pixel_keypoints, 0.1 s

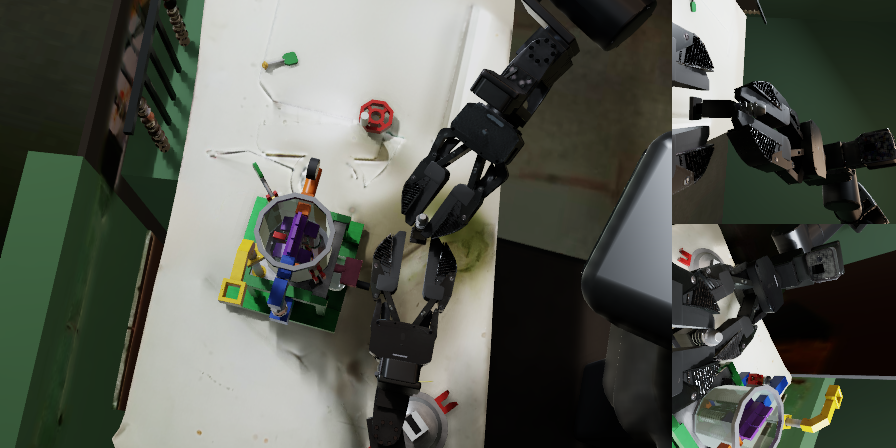R 111 -3 913, -57 79 24, -74 -61 28, 16. L 108 25 944, 18 -95 24, 98 16 -11, 33. Camera 1105, 0 -30 -96

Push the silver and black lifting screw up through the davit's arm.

R643383500593504502580490497 L568653501600524501564515501
